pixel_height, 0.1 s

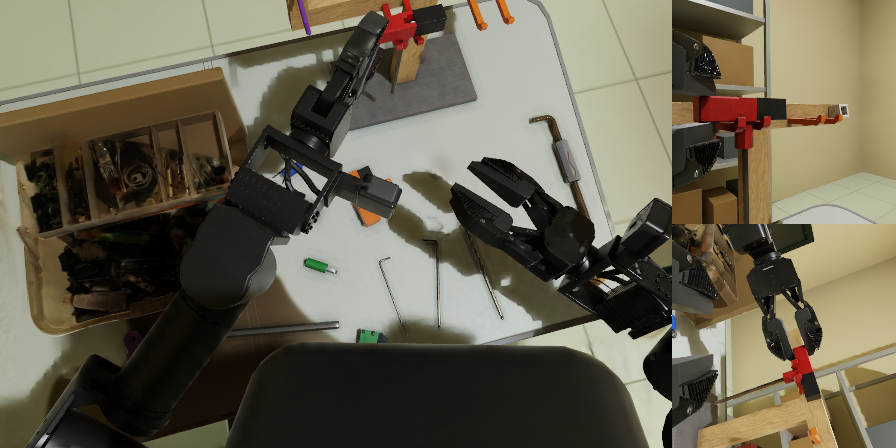R 170 621 207, -78 0 62, 59 33 74, 37. L 49 556 373, 49 0 87, -1 100 0, 24. Camera 780, 0 97 23, 100 0 0

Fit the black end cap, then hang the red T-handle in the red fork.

R468180160500500500499 L375036221500500500476
